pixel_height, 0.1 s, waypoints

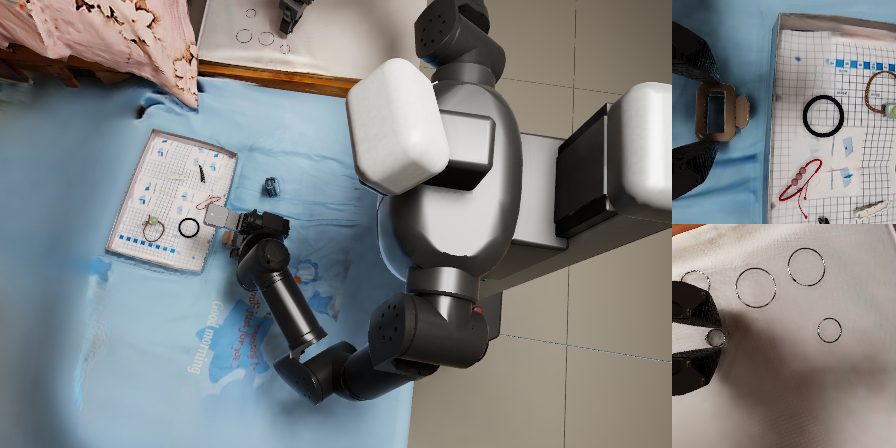R -132 1133 895, -22 97 14, 53 0 85, 19. L -265 1208 293, -47 88 11, 21 0 98, 55. Camera 1263, 0 96 27, 100 0 0

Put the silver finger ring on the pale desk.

R290028131500500500511 L237240056500499500531
